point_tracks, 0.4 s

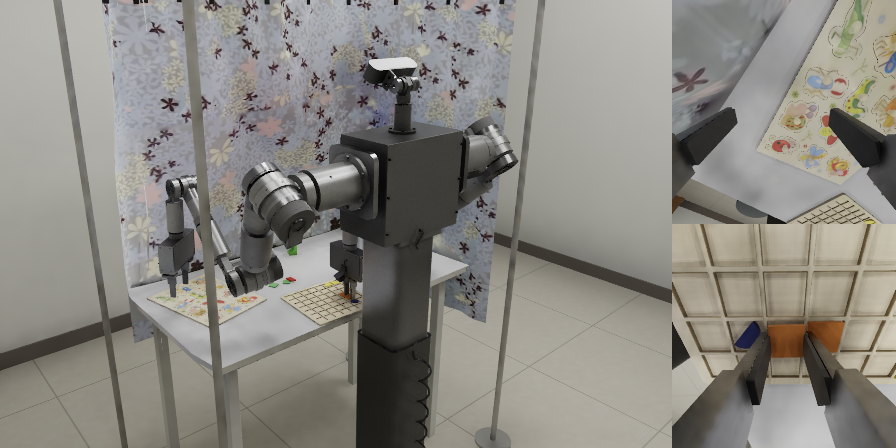R 43 221 1868, 0 94 35, -61 -28 74, 23. L -460 183 1738, -3 94 35, 16 -34 93, 80. Camera 868, 0 -94 -34
0: (350.0, 259.1, 1.826)
1: (353.9, 296.4, 1.852)
2: (345.4, 291.5, 1.884)
10: (177.1, 248.7, 1.696)
11: (186.3, 279.1, 1.784)
12: (172.4, 294.0, 1.691)

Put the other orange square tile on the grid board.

0: (348.1, 258.3, 1.819)
1: (351.1, 295.2, 1.849)
2: (344.6, 291.4, 1.873)
